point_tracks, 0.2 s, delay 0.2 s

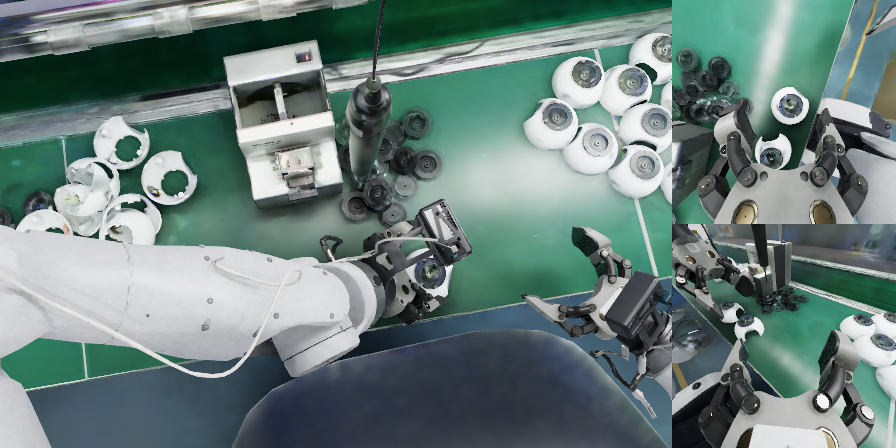R 267 47 833, -78 -59 22, 62 -77 14, 102. L 111 56 850, 58 -15 80, 46 87 -17, 87. Camera 921, 0 -18 -98
0: (632.6, 321.2, 0.807)
1: (520.6, 299.8, 0.824)
2: (577.0, 224.2, 0.841)
10: (372.3, 288.7, 0.753)
11: (442.9, 304.6, 0.841)
12: (402.2, 231.0, 0.859)

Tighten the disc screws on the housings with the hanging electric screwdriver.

0: (610.7, 325.7, 0.808)
1: (499.3, 304.9, 0.826)
2: (555.2, 229.3, 0.843)
10: (285.8, 262.3, 0.743)
11: (388.2, 261.6, 0.795)
12: (349.0, 192.0, 0.812)
